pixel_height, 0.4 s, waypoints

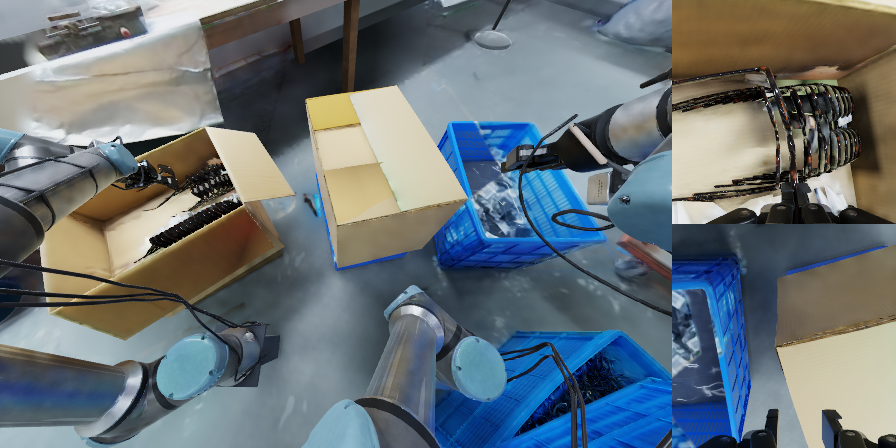R 368 329 297, 1 88 47, -100 -1 4, 34. L -609 583 467, 37 85 37, 81 -49 32, 5. Camera 1108, 0 89 45, 100 0 0

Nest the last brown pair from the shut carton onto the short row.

R516167779500500500501 L178191451500500500495
